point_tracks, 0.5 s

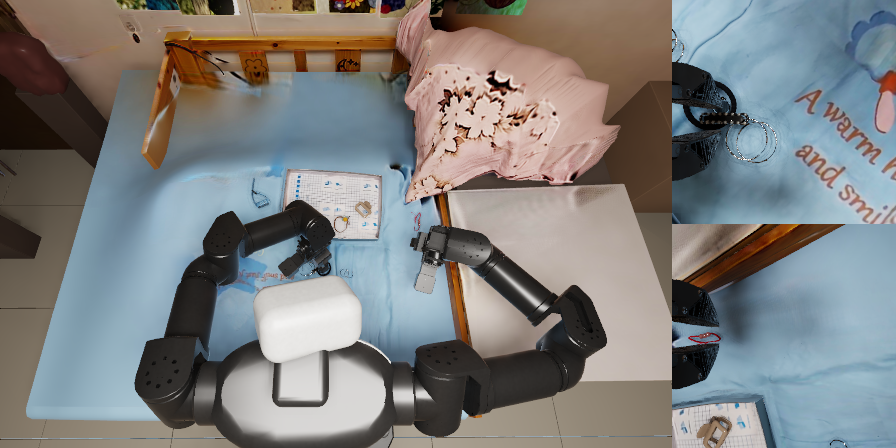R 264 67 1197, 3 7 100, -96 -27 5, 16. L -59 145 1333, 0 40 91, -65 -70 31, 21. Camera 1320, 1 -40 -91
0: (428.7, 245.1, 1.077)
1: (426.3, 247.1, 1.196)
2: (414.9, 244.0, 1.198)
10: (317.5, 254.3, 1.223)
11: (315.2, 261.5, 1.339)
12: (322.6, 270.0, 1.327)

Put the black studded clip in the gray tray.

0: (428.7, 245.1, 1.077)
1: (426.4, 247.2, 1.196)
2: (414.8, 244.0, 1.198)
10: (317.9, 255.0, 1.227)
11: (316.1, 262.6, 1.343)
12: (322.5, 270.2, 1.332)
